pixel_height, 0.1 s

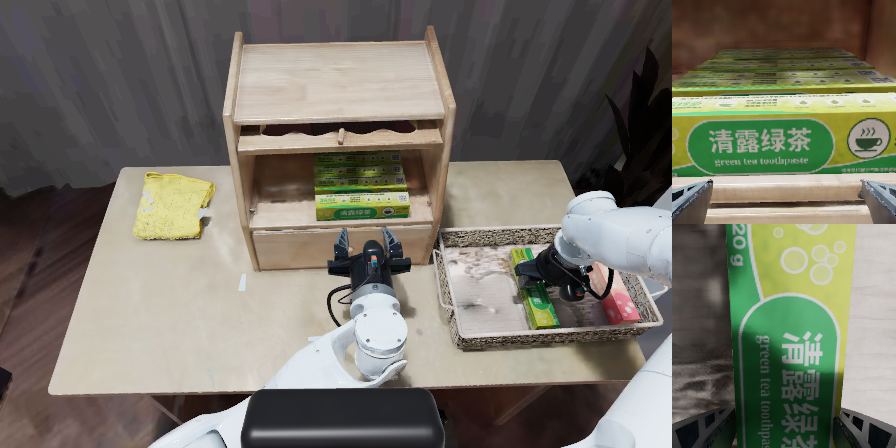R 425 856 456, -1 100 8, -100 0 -7, 41. L 60 720 493, -3 21 98, 100 0 3, 70. Camera 910, 0 81 58, 100 0 0

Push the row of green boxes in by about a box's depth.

R545269113502500500487 L364220189500500500501
